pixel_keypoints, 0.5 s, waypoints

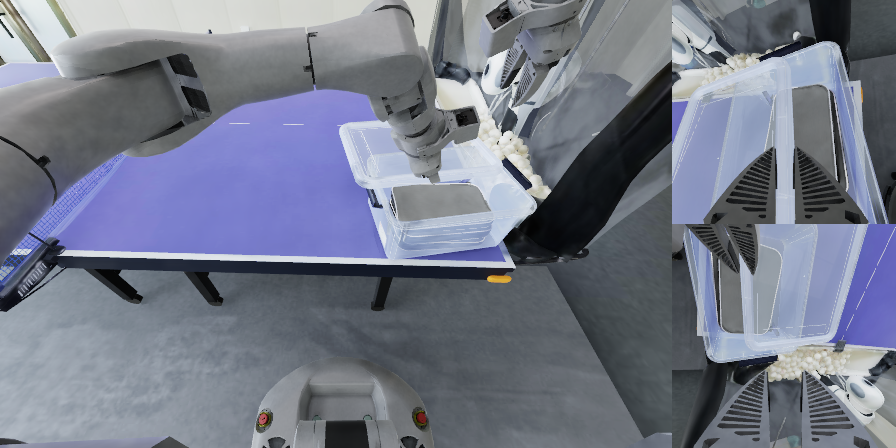R 362 -271 556, 28 25 93, -23 -92 32, 43. L 238 -121 656, 44 20 87, 14 95 -28, 22. Base. Head 0 49. Camera 650, 0 -66 -75

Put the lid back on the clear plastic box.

R699227500683323498667284502 L590394500599431505596420495 B475497502 E500500
